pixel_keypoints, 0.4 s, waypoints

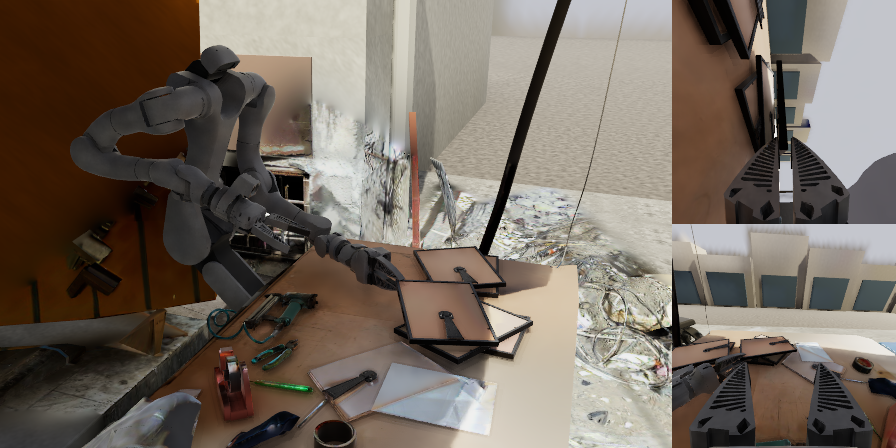R -99 41 1635, 87 45 -20, -35 28 -89, 119. L 171 160 1773, 56 29 -78, 1 -94 -34, 21. Camera 842, 0 -94 -34

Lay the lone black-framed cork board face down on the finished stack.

L542575492569595494568604491
